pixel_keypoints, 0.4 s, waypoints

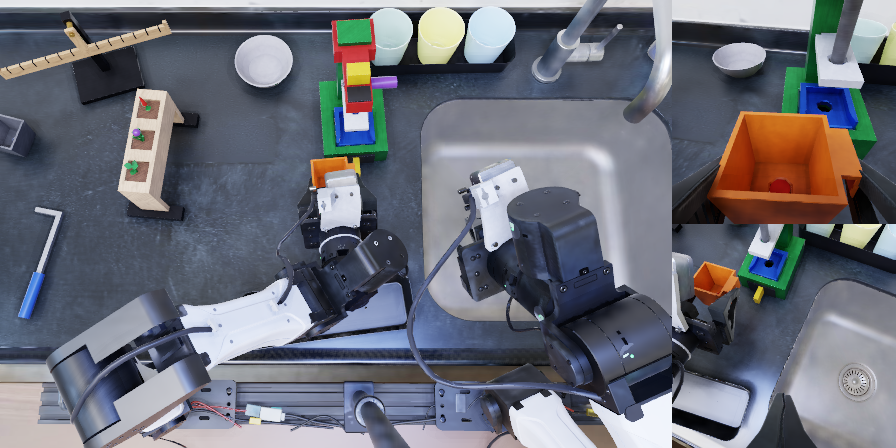R 161 3 649, -22 -35 91, 93 -37 9, 0. L -2 -59 816, -9 -82 57, 100 -10 1, 64. Camera 885, 0 -24 -97

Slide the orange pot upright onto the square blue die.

R691568500 L528535549533424522506427523
